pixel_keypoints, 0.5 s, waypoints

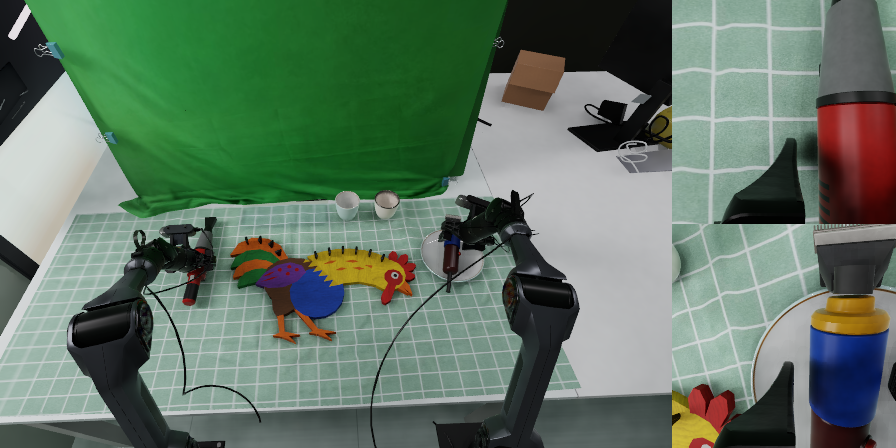R 333 48 986, -21 33 92, 94 32 10, 67. L -380 108 970, 6 20 98, 100 -6 -5, 75. Camera 859, 0 -62 -79

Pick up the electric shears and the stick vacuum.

R641505501603519502629531501 L343550500380556501349557500
